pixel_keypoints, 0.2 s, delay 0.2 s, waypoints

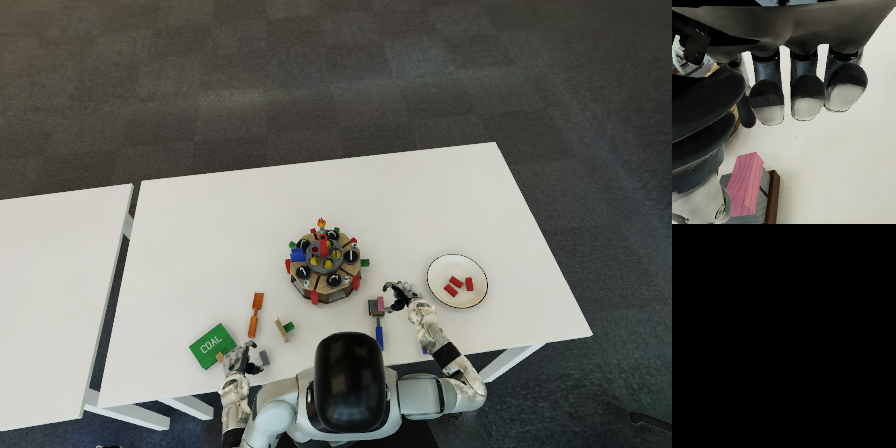R 149 222 1121, -49 49 72, 1 83 -56, 51, tips -16 -65 138, -16 -130 135, 2 -82 86, 16 -84 82, 28 -86 76. L -218 371 1068, 57 17 80, -47 -73 50, 51, tips 13 65 138, 10 130 135, 17 82 84, 30 83 78, 44 87 71. Camera 1121, -2 -56 -83

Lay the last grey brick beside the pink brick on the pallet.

R577591501550595502552633498t500500500i500500500m500500500r500500500 L388709501417683503428722498t500502500i500498500r500500500
